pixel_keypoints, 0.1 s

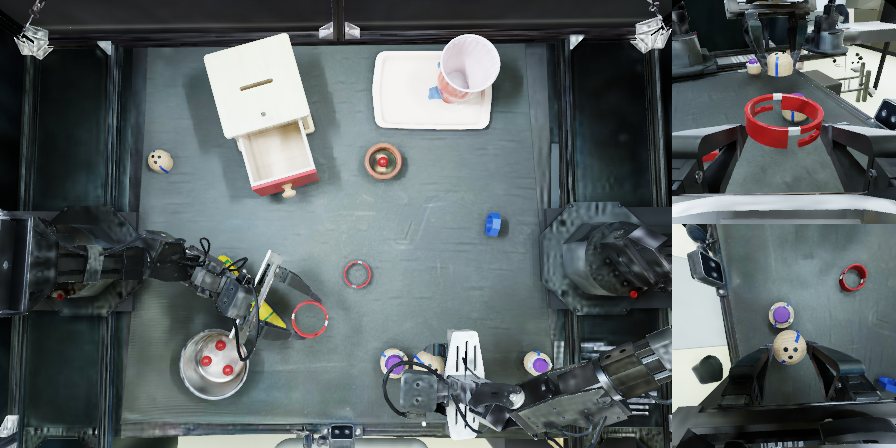R 153 237 739, -37 6 93, 5 -100 9, 47. L -45 154 737, 90 42 9, -42 91 -7, 56. Camera 849, -1 -8 -100

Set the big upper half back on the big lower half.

R639752509592731511593709505 L407594500468653502478623498
